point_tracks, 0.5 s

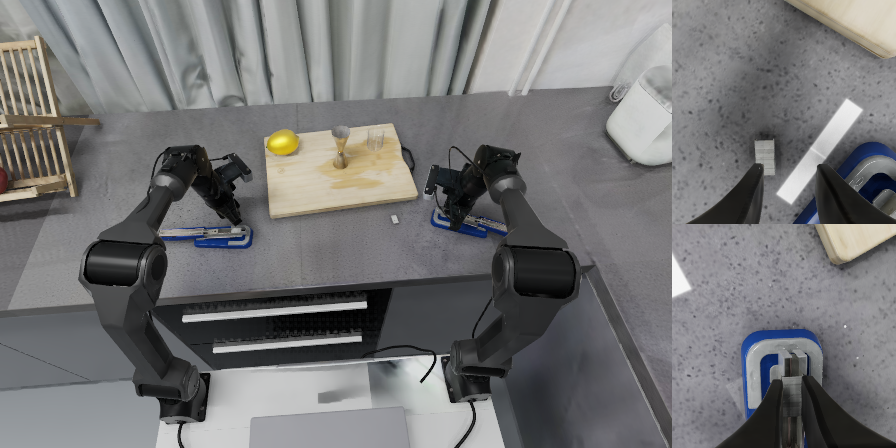R 267 -37 906, -10 35 93, 31 -88 36, 11. L -252 -31 922, 13 40 91, 62 68 -39, 28. Camera 781, -1 -56 -83
0: (470.5, 186.3, 0.794)
1: (447.4, 214.2, 0.900)
2: (450.1, 202.9, 0.911)
10: (210.0, 186.6, 0.813)
11: (236.6, 217.7, 0.913)
12: (226.5, 204.5, 0.931)

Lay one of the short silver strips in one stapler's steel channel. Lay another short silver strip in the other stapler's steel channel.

0: (470.0, 187.0, 0.795)
1: (447.4, 213.1, 0.903)
2: (449.1, 205.8, 0.910)
10: (207.7, 183.5, 0.812)
11: (235.4, 211.8, 0.916)
12: (224.1, 198.8, 0.932)
